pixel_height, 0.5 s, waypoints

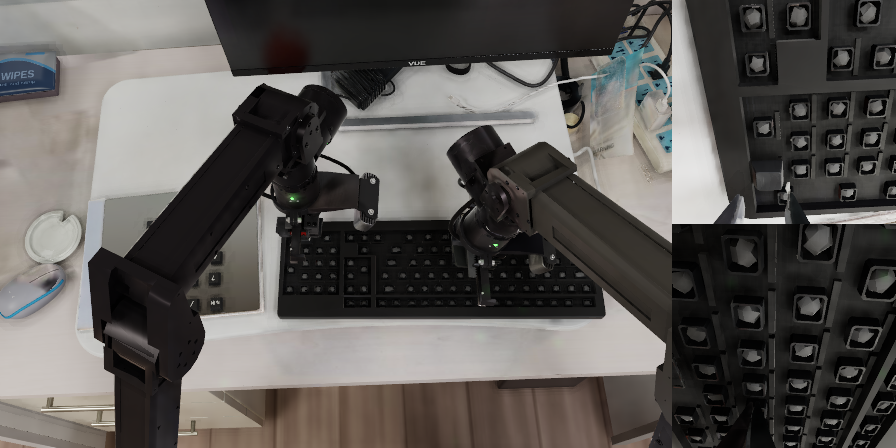R 97 843 312, -24 97 0, -2 0 -100, 0. L -110 822 357, -1 100 -8, -2 -8 -100, 23. Camera 867, -7 91 40, 100 8 0

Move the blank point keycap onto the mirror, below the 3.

R455262017498499501500 L305234023500500500499
